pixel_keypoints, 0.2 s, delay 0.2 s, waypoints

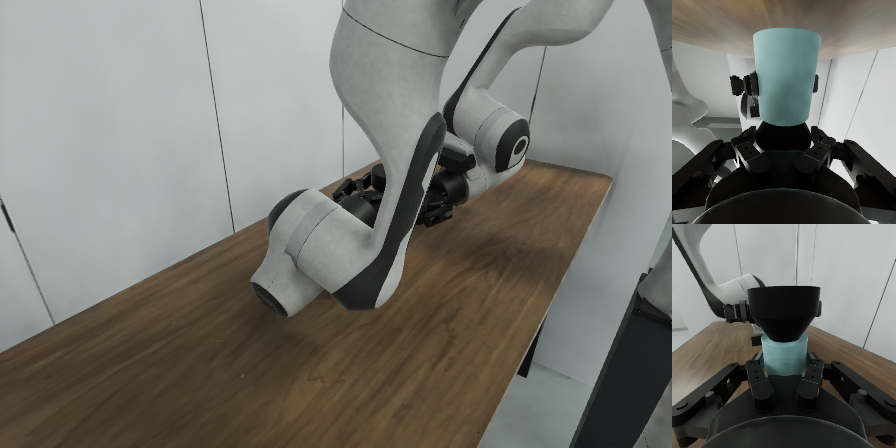R 107 -15 794, -83 41 -37, -53 -41 74, 59. L 106 -77 760, 60 -55 58, -78 -27 56, 85. Camera 447, -1 -88 -48

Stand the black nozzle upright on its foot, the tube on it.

R600432497564474506550464466 L511471522538404498583428474
